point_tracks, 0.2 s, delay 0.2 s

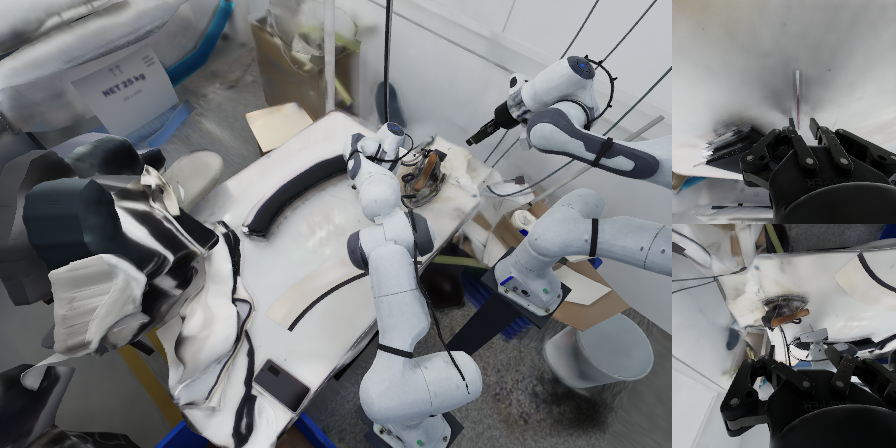R 434 -270 1101, -31 22 92, -73 57 -38, 88. L 83 -164 1453, -33 43 84, -40 75 -53, 32. Camera 1139, 0 -56 -83
0: (505.7, 117.2, 0.990)
1: (486.5, 128.3, 1.121)
2: (466.2, 145.0, 1.080)
10: (368.1, 167.3, 1.352)
11: (353.9, 188.3, 1.439)
12: (358.6, 179.5, 1.467)

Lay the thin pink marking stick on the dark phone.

10: (368.3, 166.5, 1.349)
11: (354.3, 187.7, 1.436)
12: (358.7, 178.8, 1.464)
